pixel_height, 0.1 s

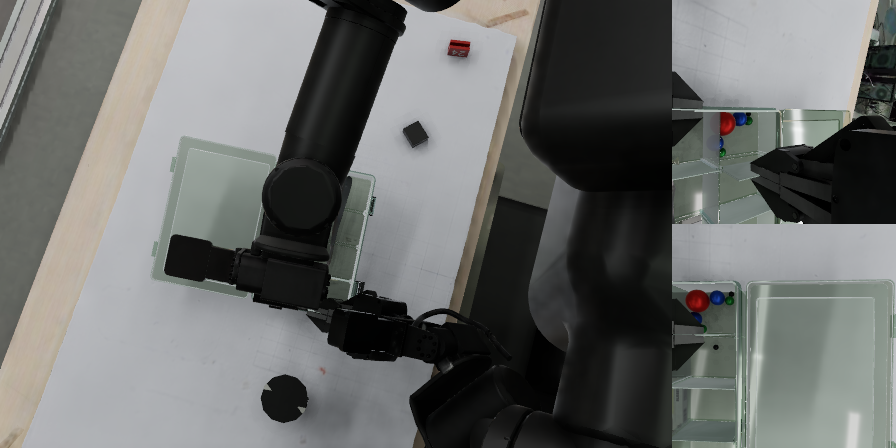R -68 1009 175, -5 98 21, 19 -19 96, 0. L -20 1061 125, -73 63 27, 20 -18 96, 1. Camera 1103, 0 97 23, 100 0 0

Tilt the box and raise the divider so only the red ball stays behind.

R283270094500500500499 L321313042500500500499
